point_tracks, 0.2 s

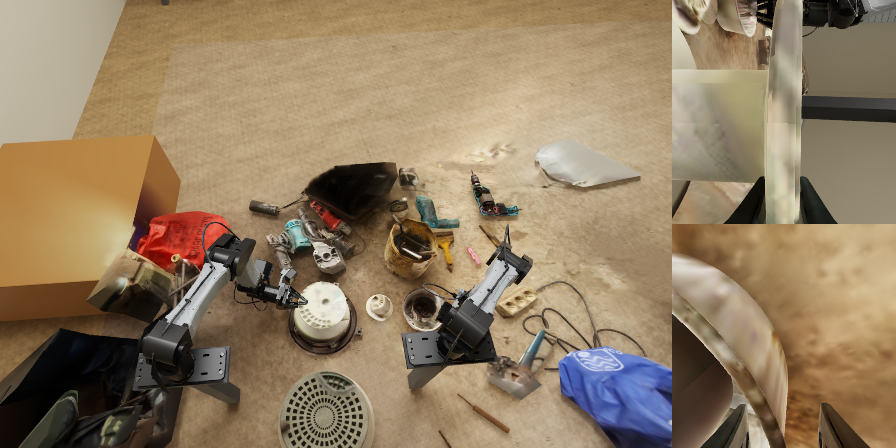R 390 356 1389, -23 39 89, 83 56 -3, 35. L -109 265 1283, 97 25 -2, 11 -49 -86, 15. Camera 1412, -1 -52 -85
0: (459.5, 315.2, 1.282)
1: (436.1, 316.7, 1.390)
2: (448.6, 325.3, 1.388)
10: (269.7, 293.4, 1.285)
11: (304.1, 300.6, 1.268)
12: (303.7, 303.9, 1.298)

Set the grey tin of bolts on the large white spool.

0: (459.9, 315.8, 1.282)
1: (436.8, 317.1, 1.391)
2: (449.1, 325.5, 1.389)
10: (270.2, 294.1, 1.288)
11: (304.4, 302.3, 1.277)
12: (304.2, 304.1, 1.294)
